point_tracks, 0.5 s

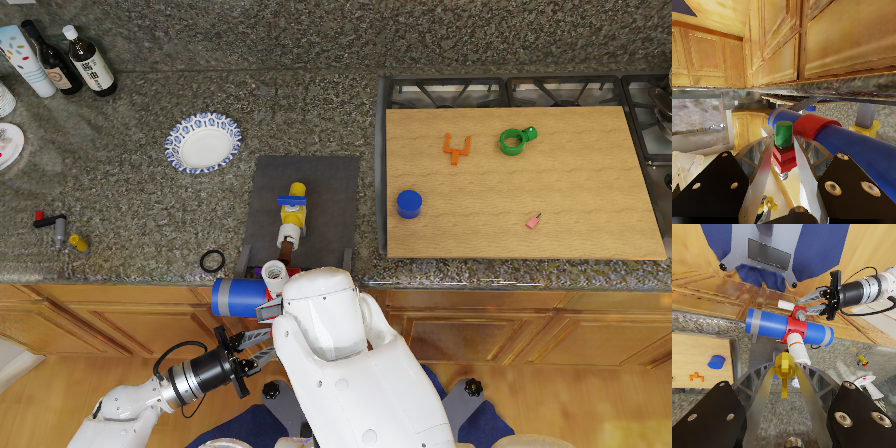R -51 117 812, -13 5 99, -97 19 -14, 22. L -111 222 1011, 90 -40 16, -43 -77 48, 24. Camera 1031, -7 -48 -87
0: (309.8, 306.1, 0.693)
1: (316.5, 295.5, 0.815)
2: (290.4, 301.0, 0.809)
10: (222.5, 364.4, 0.992)
11: (275.4, 327.4, 1.022)
12: (283.9, 346.9, 1.001)

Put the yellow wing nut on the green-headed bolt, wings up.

0: (279.6, 312.9, 0.735)
1: (285.5, 311.0, 0.854)
2: (274.0, 314.9, 0.851)
10: (222.3, 364.4, 0.992)
11: (277.6, 332.7, 1.016)
12: (281.4, 341.6, 1.007)
